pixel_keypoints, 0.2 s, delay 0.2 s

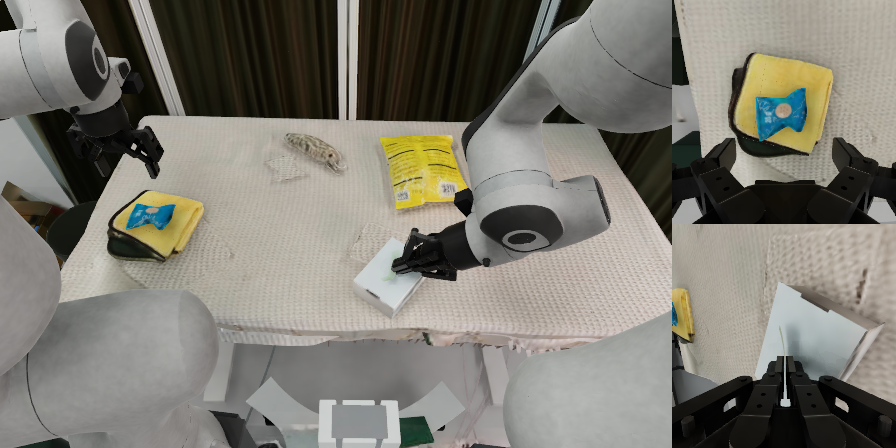R 119 74 768, -67 32 67, 69 60 41, 3. L -377 -94 787, 1 65 76, 100 5 -6, 85. Camera 699, -1 -65 -76

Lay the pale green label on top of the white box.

R624534500559552496573570504 L268342500325425500267421500
